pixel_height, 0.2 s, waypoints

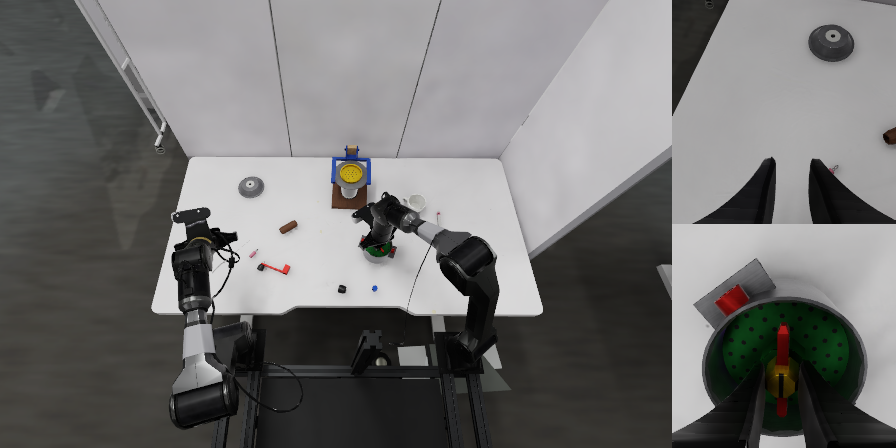R 139 973 452, 1 100 1, 83 -1 56, 18. L -317 798 396, -17 75 64, 97 1 24, 18. Camera 1043, 1 88 47, 100 -1 0

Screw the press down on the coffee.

R379244069499567502482 L212235245500500500501
